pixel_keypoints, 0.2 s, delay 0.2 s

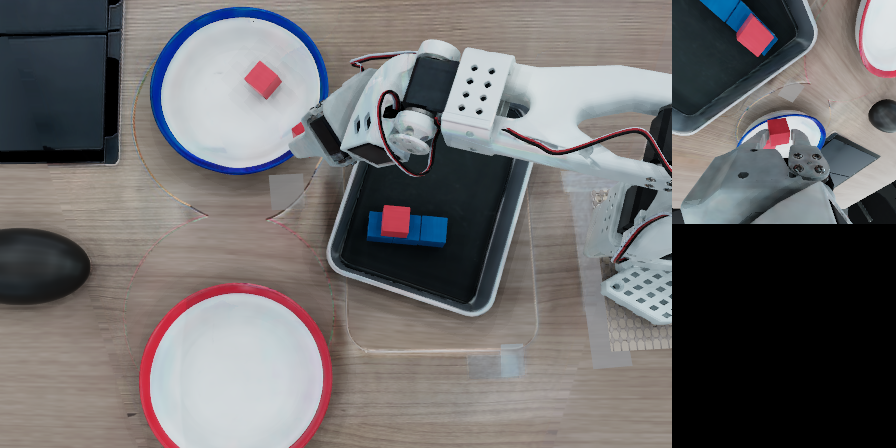R -19 -64 619, -42 6 91, -74 56 -38, 20. Camera 666, 0 -21 -98

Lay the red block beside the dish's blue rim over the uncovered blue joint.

R610371479531393476509432486
